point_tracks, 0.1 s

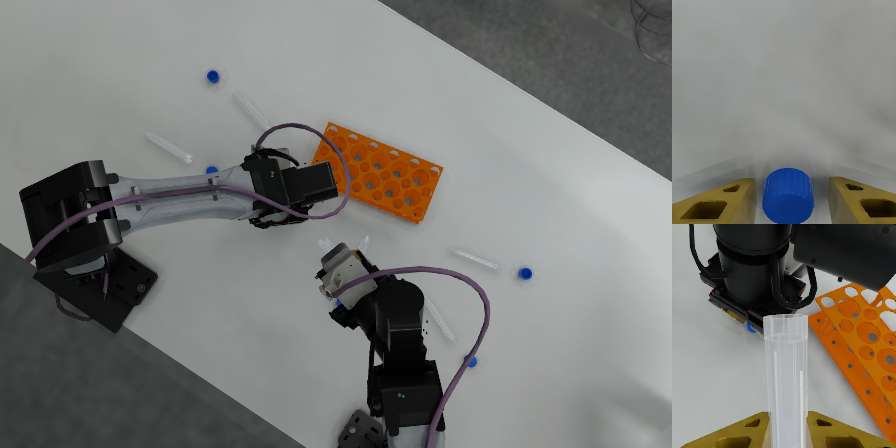R 10 58 801, -43 -61 67, 77 -63 -8, 13. L -100 -24 964, -1 10 100, 99 -12 2, 32. Camera 971, 0 -9 -100
0: (381.6, 320.8, 0.721)
1: (334.2, 269.6, 0.803)
2: (351.3, 255.7, 0.800)
10: (273.5, 201.3, 0.845)
11: (295.1, 208.8, 0.965)
12: (266.4, 212.2, 0.964)

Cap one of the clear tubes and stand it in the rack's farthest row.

0: (359.1, 326.1, 0.719)
1: (311.8, 276.5, 0.799)
2: (321.0, 266.9, 0.798)
10: (273.1, 201.2, 0.845)
11: (289.6, 209.8, 0.965)
12: (270.3, 212.1, 0.964)
